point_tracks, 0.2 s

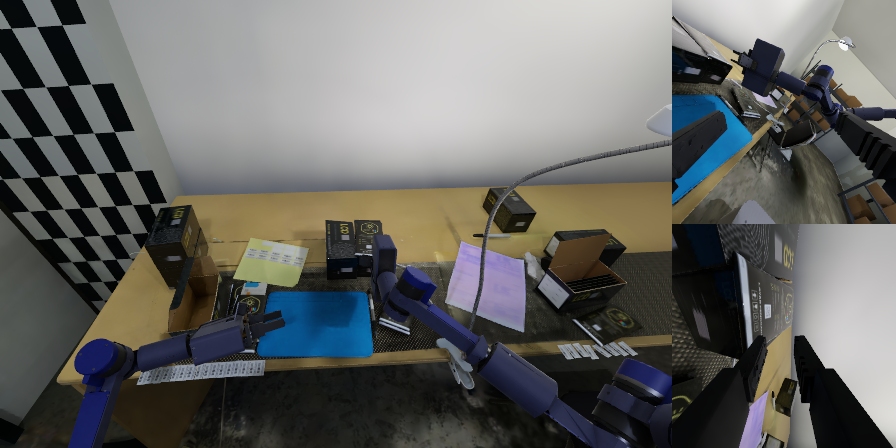R 119 77 842, 0 -33 94, 1 -94 -33, 20. L -124 198 604, 94 -21 26, 24 -11 -96, 82. Base. Camera 744, 1 -77 -64
0: (383.8, 270.6, 0.729)
1: (376.8, 256.9, 0.849)
2: (377.6, 244.2, 0.835)
10: (215.8, 337.3, 0.573)
11: (277.6, 324.9, 0.554)
12: (275.5, 314.5, 0.653)
base: (0.000, 0.000, 0.000)

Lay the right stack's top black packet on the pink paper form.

0: (393.9, 262.8, 0.739)
1: (390.6, 256.5, 0.860)
2: (392.3, 243.2, 0.852)
